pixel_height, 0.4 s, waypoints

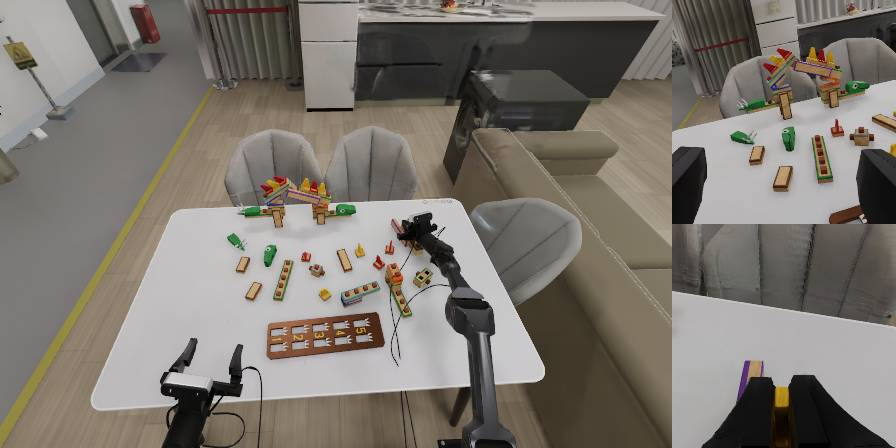R 272 829 796, -31 27 91, 94 -1 33, 5. L -258 658 256, 7 6 100, 97 22 -9, 80. Camera 907, 0 72 69, 100 0 0

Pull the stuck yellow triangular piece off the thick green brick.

R400213148512488484495 L217331304515507522500
